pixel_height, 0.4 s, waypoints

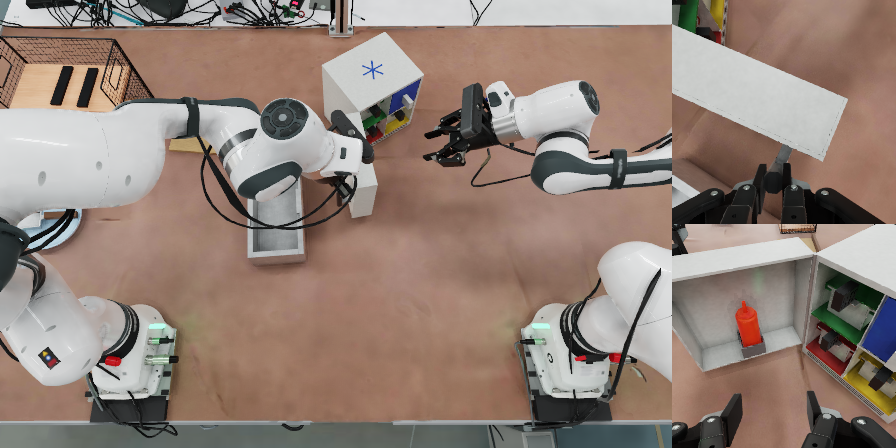R 226 866 521, -72 68 12, 14 -3 99, 58. L 5 838 410, 24 96 17, 57 -1 -82, 18. Camera 1044, 0 94 34, 100 0 0

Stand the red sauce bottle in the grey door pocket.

R470146193492524487501 L339182207500500500482
